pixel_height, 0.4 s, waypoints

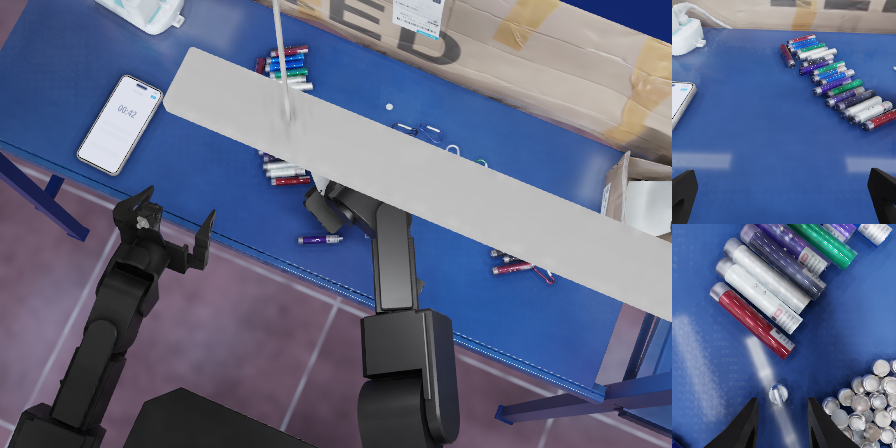R -5 1360 383, -31 90 30, 70 0 72, 29. L -220 1308 348, 35 37 86, 93 -2 -37, 99. Camera 1387, 1 97 24, 100 -1 0

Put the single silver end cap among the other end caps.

R322193018500499499499
